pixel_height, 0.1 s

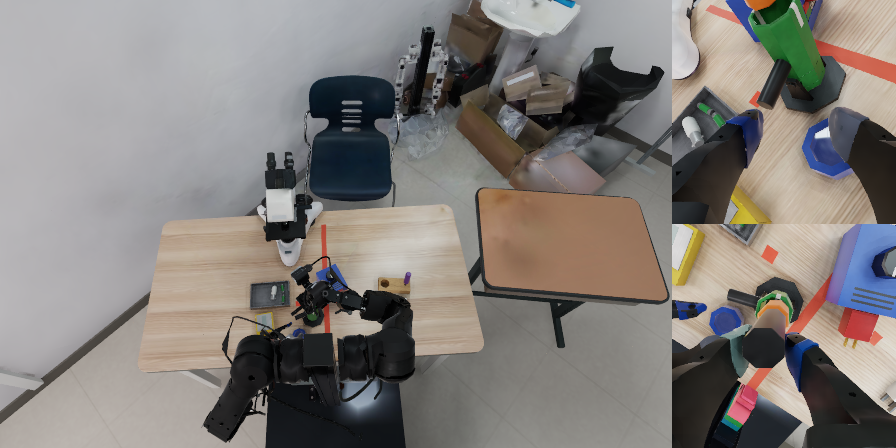R -104 1184 419, -22 94 27, 77 0 63, 21. L -160 1301 354, 50 38 78, 67 40 -62, 43. Camera 1380, -2 86 50, 100 2 0

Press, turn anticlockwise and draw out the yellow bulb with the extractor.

R310299196500500500479 L294327081508511512499
